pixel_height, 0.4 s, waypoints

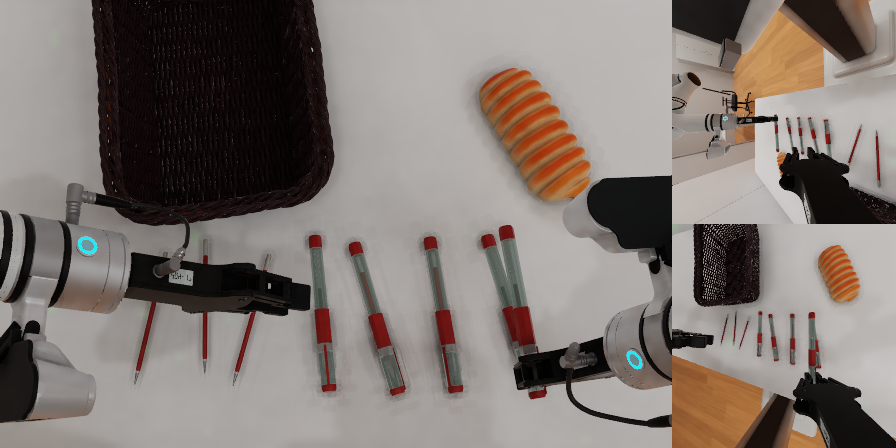R 155 761 95, -32 95 -1, 94 32 14, 13. L -50 689 145, 80 60 -1, -60 80 3, 24. Camera 848, -1 96 28, 100 1 0

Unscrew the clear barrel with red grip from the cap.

R406395126493510569487 L305304149497499478499
